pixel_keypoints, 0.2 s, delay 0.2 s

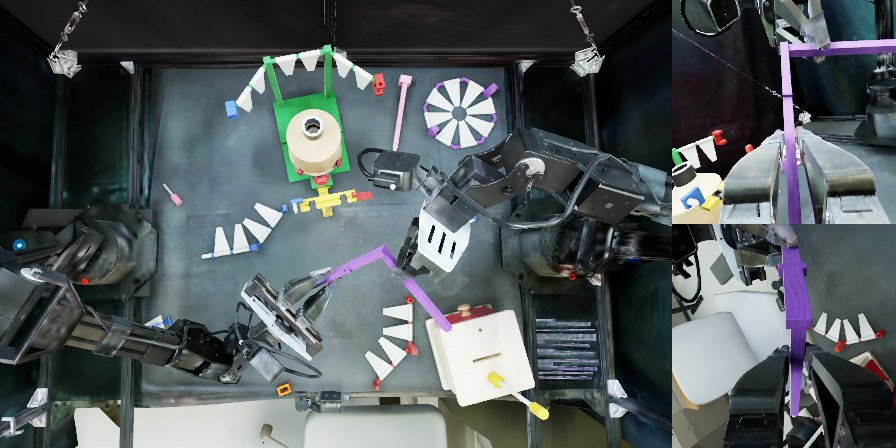R 87 62 527, -47 58 66, 38 -54 75, 9. L -8 80 585, 76 -62 -18, 64 73 21, 8. Camera 857, 2 -9 -100

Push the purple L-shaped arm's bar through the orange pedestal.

R623490501561574507565561494 L437646500504593503486564497
